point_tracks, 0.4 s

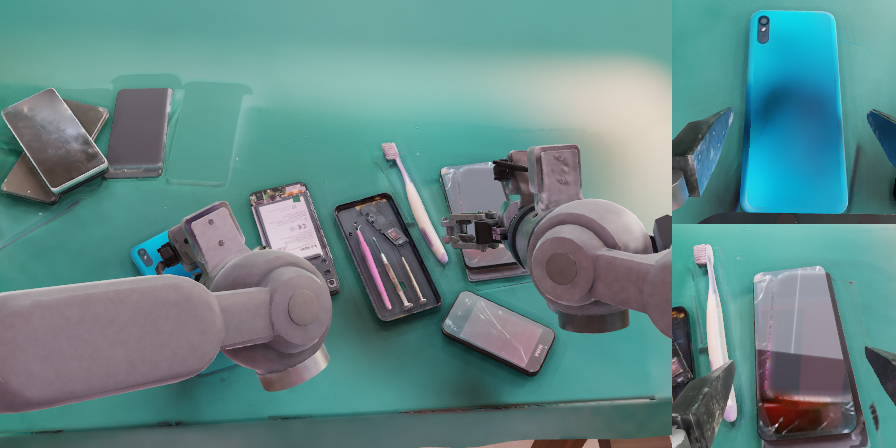R 179 -9 989, -10 -12 99, 99 -12 8, 88. L -152 67 943, -35 -1 94, 84 -45 31, 88. Camera 853, 0 -57 -82
0: (523.2, 229.3, 0.871)
1: (445.2, 221.8, 0.985)
2: (535.6, 210.8, 0.994)
10: (222.5, 293.7, 0.830)
11: (240.7, 262.1, 0.959)
12: (154.1, 308.3, 0.926)

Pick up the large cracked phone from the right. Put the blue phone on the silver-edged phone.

0: (514.4, 233.2, 0.904)
1: (440.0, 226.0, 1.018)
2: (528.0, 215.2, 1.027)
10: (215.7, 297.2, 0.862)
11: (233.5, 266.4, 0.992)
12: (149.5, 311.4, 0.957)
